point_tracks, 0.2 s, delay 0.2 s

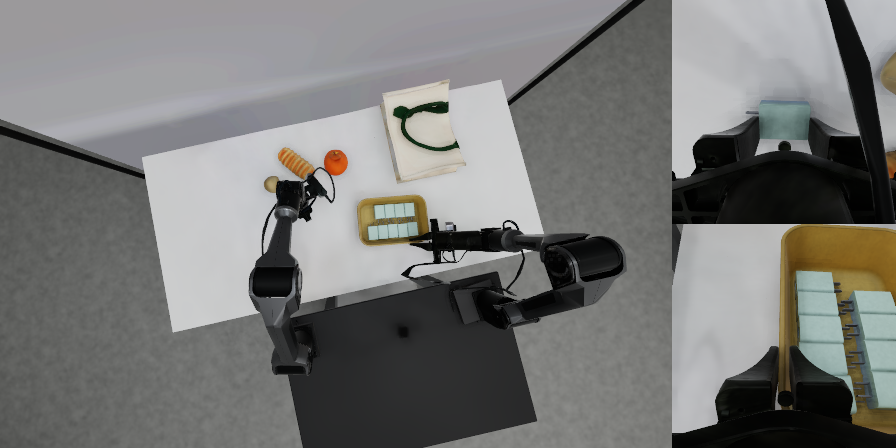R 263 60 828, -79 7 61, -9 -100 1, 8. L -124 -67 873, -4 9 100, -49 -87 6, 47. Camera 895, -1 -6 -100
0: (452.5, 240.7, 0.754)
1: (414.5, 245.9, 0.828)
2: (413.8, 237.7, 0.828)
10: (297.1, 198.8, 0.754)
11: (296.4, 197.0, 0.875)
12: (305.7, 213.4, 0.871)

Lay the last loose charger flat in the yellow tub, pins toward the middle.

0: (452.5, 241.2, 0.754)
1: (414.5, 245.7, 0.828)
2: (413.9, 239.2, 0.828)
10: (301.1, 197.3, 0.699)
11: (300.4, 196.3, 0.820)
12: (309.0, 212.3, 0.817)
